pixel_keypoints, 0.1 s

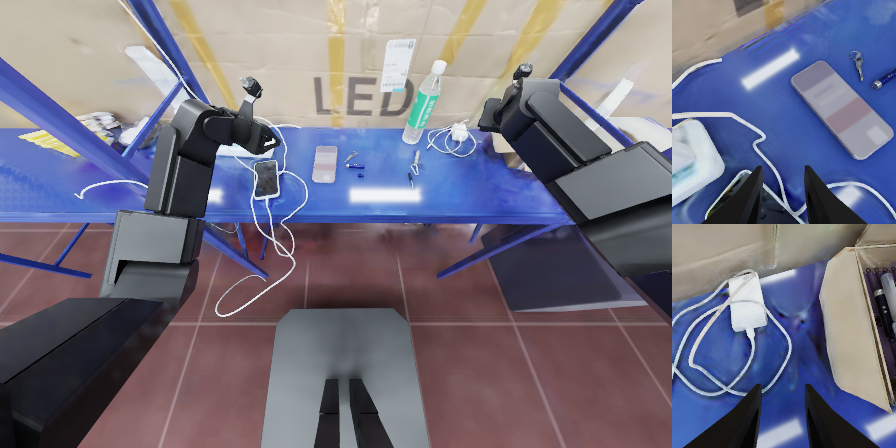R 443 -277 541, 31 -11 95, 92 27 -27, 29. L -168 -224 500, 46 -18 87, 79 54 -30, 28. Base. Camera 446, 0 -49 -87

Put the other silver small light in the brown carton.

R673329493638355496662360492 L395358500444381498430369503 B500500500
